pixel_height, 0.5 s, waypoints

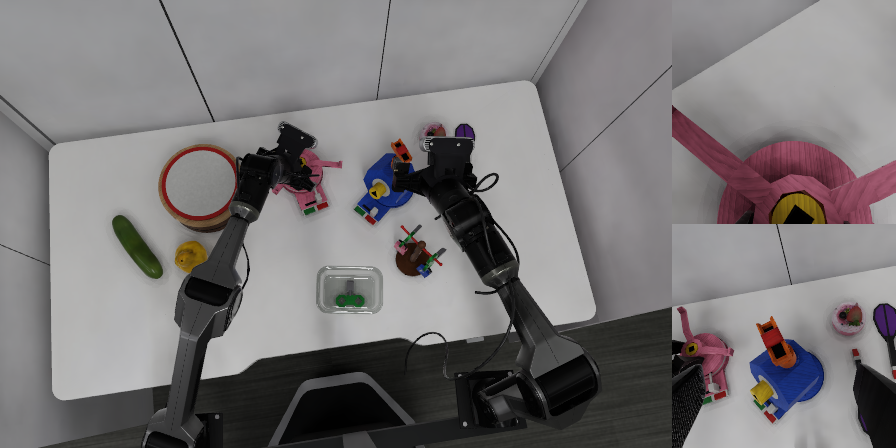R 157 964 383, -18 70 69, 98 19 7, 89. L -87 1195 465, 25 89 38, 82 2 -58, 44. Camera 1257, 0 96 27, 100 0 0

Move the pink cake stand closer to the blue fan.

R422164293500500500501 L302164074503500497481
